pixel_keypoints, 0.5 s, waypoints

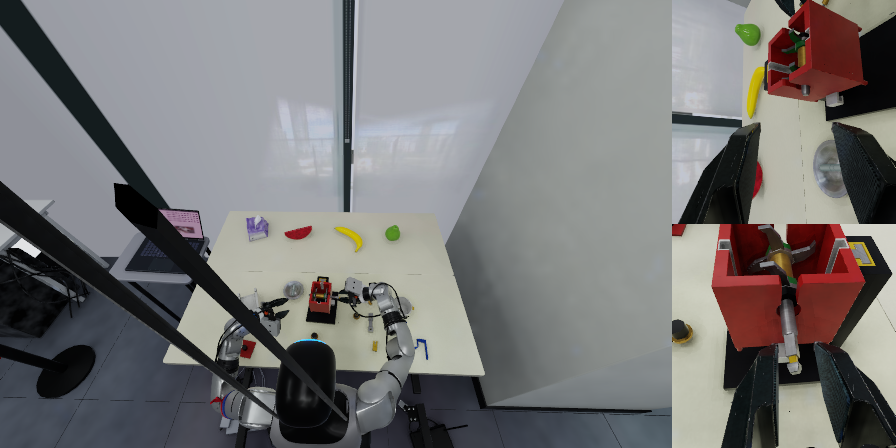R 17 271 949, -85 21 49, 16 -78 61, 21. L -171 281 865, 74 -18 64, -3 95 30, 42. Camera 1005, -3 -67 -74

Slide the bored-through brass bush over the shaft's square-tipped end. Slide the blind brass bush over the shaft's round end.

R535599451511622469509597473 L441649504465641525473631519
